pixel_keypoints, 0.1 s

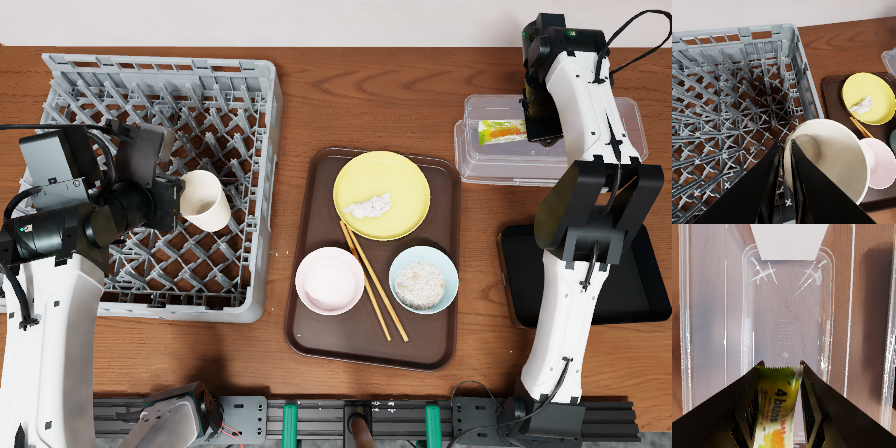R 395 -171 817, 42 29 86, -2 95 -31, 36. L -233 -56 633, 21 -31 93, 97 20 -16, 10. Camera 791, -1 -34 -94

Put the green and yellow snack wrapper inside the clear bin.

R704322531703357525706391526 L287477500348445501335441499
